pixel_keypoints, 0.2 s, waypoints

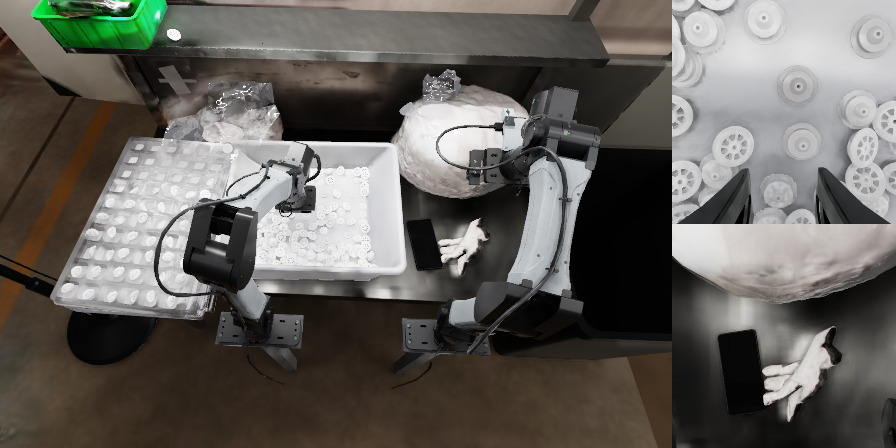R 331 -104 735, 1 4 100, 100 4 -1, 98. L -101 -49 967, 2 21 98, 100 2 -3, 34. Camera 901, 0 -48 -88

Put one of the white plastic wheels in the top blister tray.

L461458511474476510458475509
